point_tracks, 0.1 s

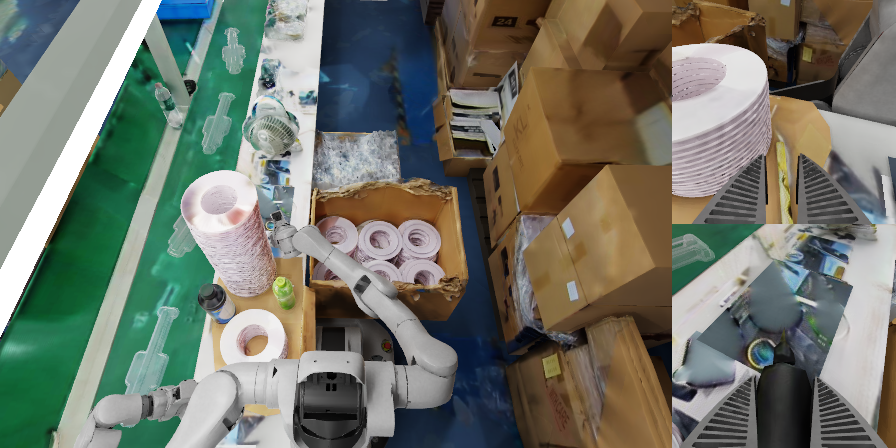R -220 27 1496, -22 -9 97, 92 -36 18, 60. L -313 508 1139, 73 14 67, 30 81 -50, 34. Camera 1321, 1 -52 -86
0: (283.4, 234.3, 1.380)
1: (271.3, 234.5, 1.489)
2: (290.2, 227.2, 1.503)
10: (194.3, 398.1, 1.058)
11: (234.5, 400.6, 1.126)
12: (231.6, 382.3, 1.152)

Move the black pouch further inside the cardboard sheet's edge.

0: (283.9, 234.0, 1.378)
1: (272.5, 233.9, 1.488)
2: (290.0, 227.2, 1.501)
10: (194.4, 398.2, 1.058)
11: (234.6, 400.9, 1.125)
12: (231.6, 382.1, 1.153)
